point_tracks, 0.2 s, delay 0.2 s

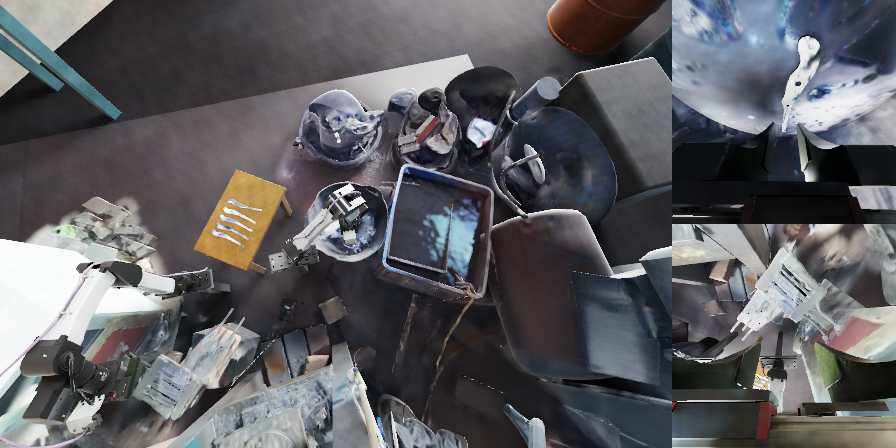R -604 439 796, 10 69 72, -97 22 -7, 87. L 51 -18 1495, -3 22 98, -98 19 -8, 34. Camera 1477, 1 -27 -96
0: (95.9, 362.7, 0.709)
1: (145.2, 371.5, 0.799)
2: (107.1, 381.1, 0.792)
10: (347.1, 215.2, 1.378)
11: (340.6, 221.6, 1.493)
12: (350.3, 219.8, 1.497)

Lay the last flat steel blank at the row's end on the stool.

10: (347.3, 214.6, 1.380)
11: (340.8, 221.1, 1.495)
12: (350.5, 219.3, 1.500)
